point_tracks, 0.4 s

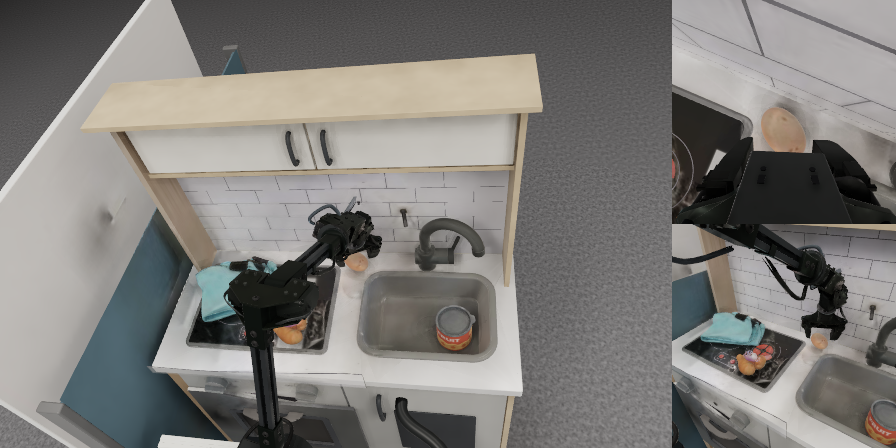R 38 61 1021, 7 37 93, 96 -29 4, 48. Camera 855, -18 -65 -74
0: (353.0, 233.5, 0.910)
1: (338.7, 261.0, 1.020)
2: (372.9, 250.6, 1.023)

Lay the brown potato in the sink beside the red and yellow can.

0: (352.5, 237.6, 0.930)
1: (338.6, 264.3, 1.040)
2: (372.1, 253.6, 1.043)
